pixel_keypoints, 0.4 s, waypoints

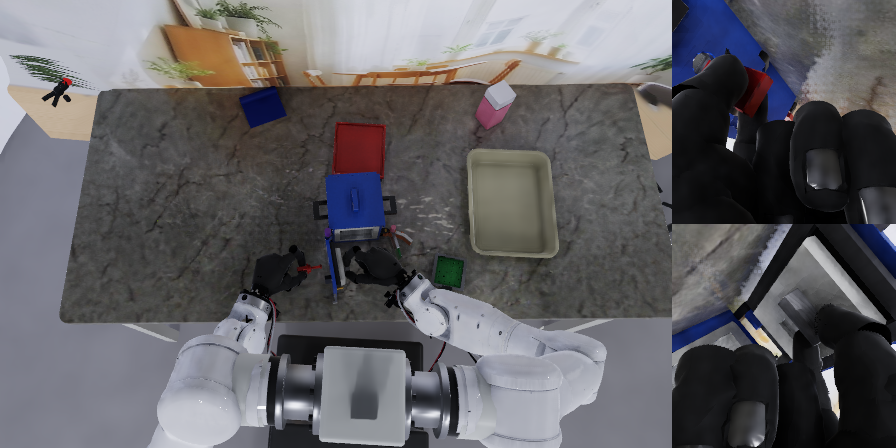R 24 110 1234, -97 20 13, 14 93 -35, 8, tips -1 -135 206, 3 -143 191, -25 -123 111, 3 -113 108, 6 -116 93. L -77 109 1240, 93 -3 37, -16 -93 32, 7, tips 26 146 191, 31 156 179, -4 137 98, 19 125 96, 23 129 78. Camera 1277, 0 -34 -94

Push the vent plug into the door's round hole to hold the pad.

R556554500509561499509572501t500500500i500500500 L424565508471556507472566509t500500500i500500500m500500500l500500500
